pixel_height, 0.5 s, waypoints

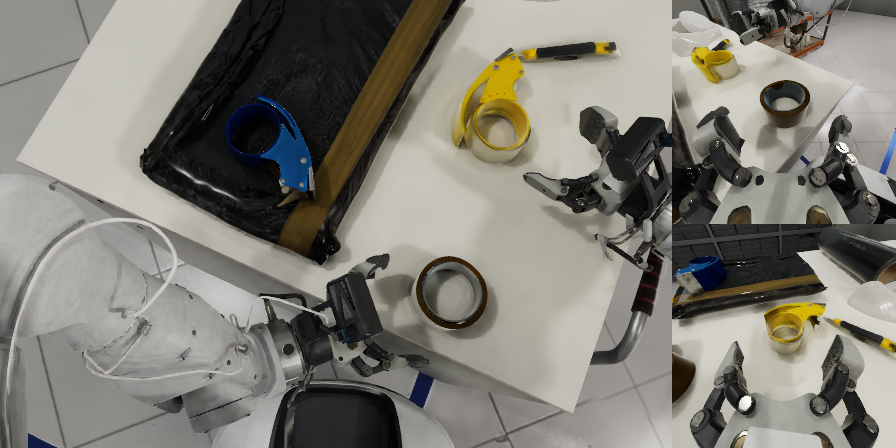R 280 668 277, -72 21 67, 68 0 73, 112. L 89 689 68, 92 19 34, 35 0 -94, 119. Camera 760, 0 97 25, 100 0 0

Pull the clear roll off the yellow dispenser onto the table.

R501128039501499500501 L408307071500500500501
